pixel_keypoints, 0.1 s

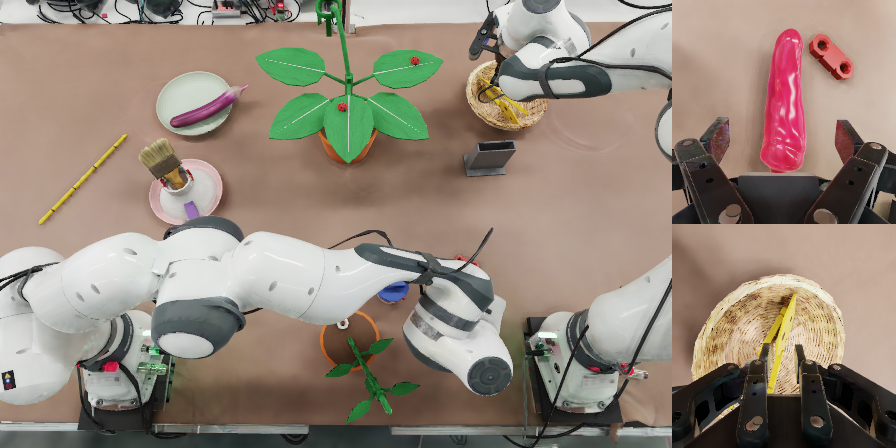R 448 -406 1127, 18 5 98, 47 -88 -4, 24. L 288 182 978, 14 -17 98, 90 -39 -19, 78. Camera 1053, -1 -35 -94

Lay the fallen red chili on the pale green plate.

R674248500660287500666269500 L628639526638602524601621522
